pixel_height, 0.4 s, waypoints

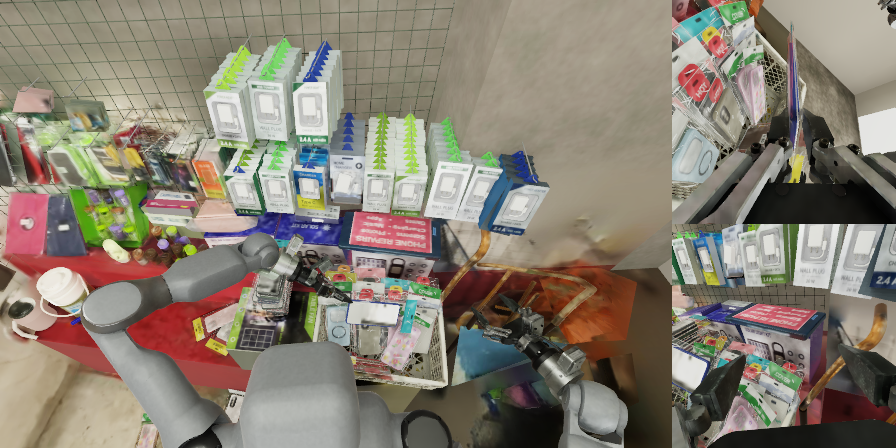R 388 835 393, -41 23 88, 91 -1 42, 88. L 24 904 434, 82 51 -25, 17 -64 -75, 13. Camera 1222, -1 78 62, 100 2 0

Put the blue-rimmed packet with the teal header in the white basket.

L361307289518527505487
